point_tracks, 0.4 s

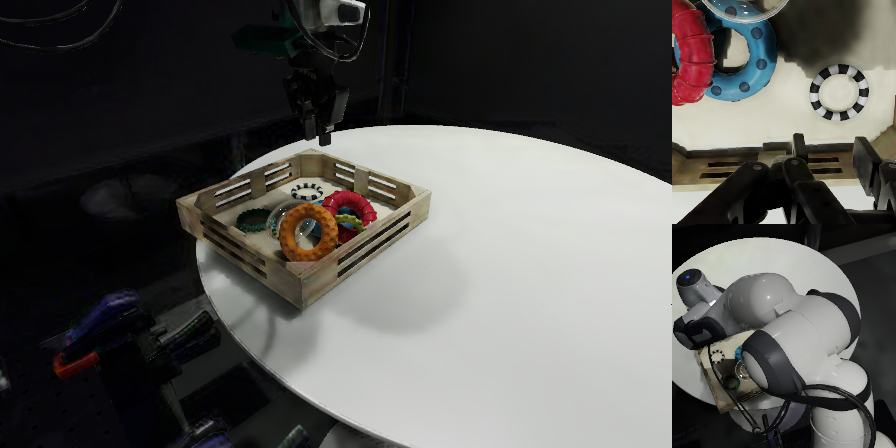R -34 -151 681, 2 85 53, -67 -38 64, 36. Camera 359, 1 -84 -53
0: (312.2, 61.1, 0.618)
1: (327.0, 139.8, 0.663)
2: (305.9, 131.9, 0.699)

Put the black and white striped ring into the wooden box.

0: (311.9, 40.5, 0.598)
1: (325.2, 123.3, 0.645)
2: (303.4, 115.5, 0.679)
